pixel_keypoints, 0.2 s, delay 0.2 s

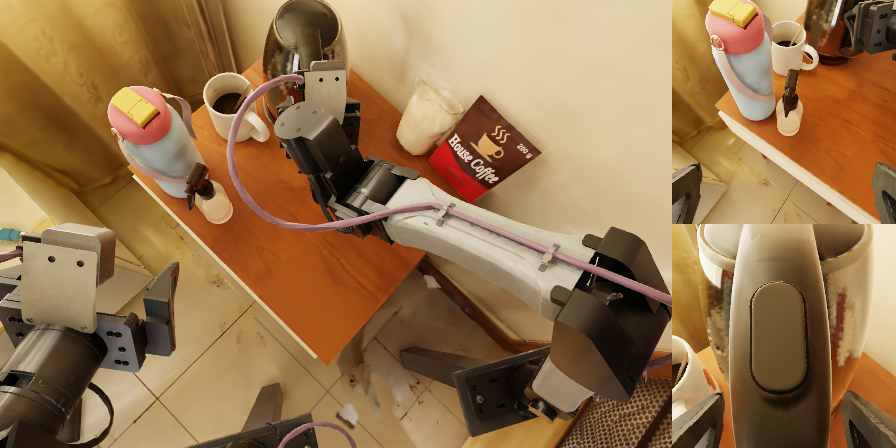R -34 -183 609, -17 -75 64, 98 -10 15, 61. L -208 43 397, 6 -59 80, 99 16 5, 89. Camera 710, 11 -24 -97

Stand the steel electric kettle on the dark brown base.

R520453408466382429524362429 L212729499346578500230551499
